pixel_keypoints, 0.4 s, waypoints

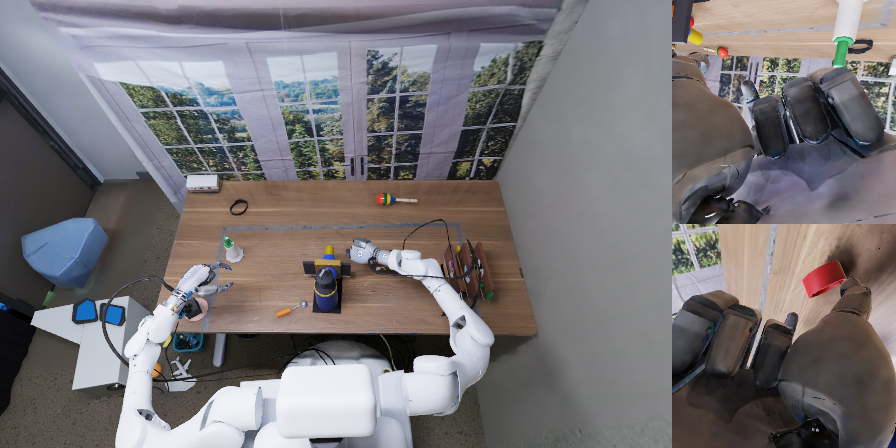R 90 116 1549, 2 -10 100, 91 42 2, 59, tips -53 -134 228, -48 -205 228, -17 -149 123, 4 -150 118, 19 -160 112. L -372 185 1333, 67 13 73, -20 -91 35, 37, tips -71 136 224, -70 183 225, -35 144 125, -13 145 122, 3 153 113. Camera 1442, -2 -53 -85

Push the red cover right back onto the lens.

R522548528512534526532548526t500500500i500500500l500500500 L362577500393565501395593499t500501500i500499500m500500500
